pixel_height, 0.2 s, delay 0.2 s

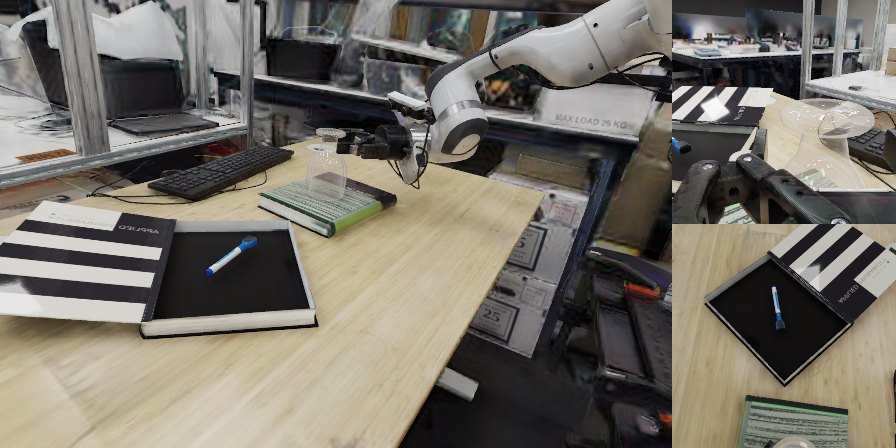R 9 213 857, -94 -1 -35, -35 0 94, 83. Camera 359, 4 42 91, 99 -10 0

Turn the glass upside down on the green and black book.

R363124185500499500504
